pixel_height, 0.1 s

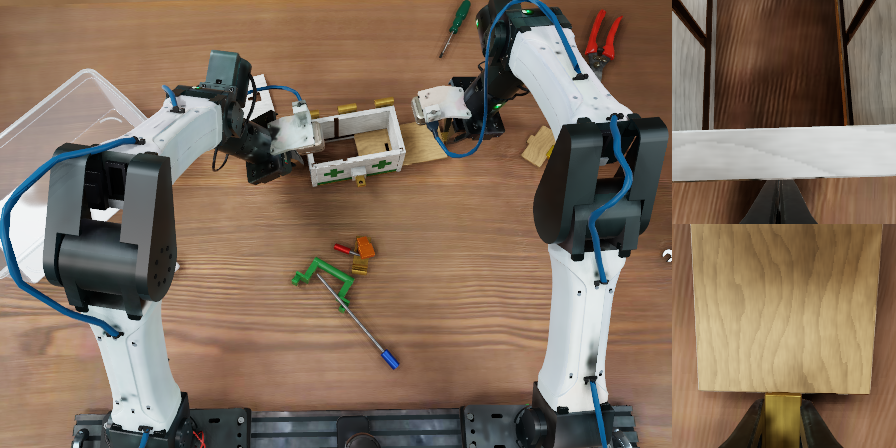R 195 766 405, -26 96 -7, -19 2 98, 16. L -66 770 355, 56 82 8, 15 0 -99, 0. Camera 786, 0 95 31, 100 0 0

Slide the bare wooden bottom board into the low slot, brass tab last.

R443130017506498503498
